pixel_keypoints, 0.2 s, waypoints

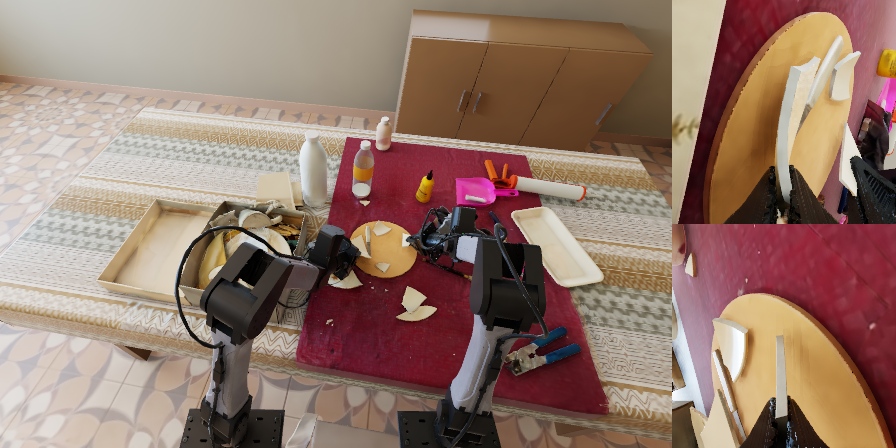R 223 47 972, -53 -6 85, 50 78 37, 5. L 60 85 940, 55 -10 83, 39 -85 -36, 7. Camera 820, 1 -63 -78

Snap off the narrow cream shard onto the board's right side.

R606530500573521502574526498 L498555499521540501520547498
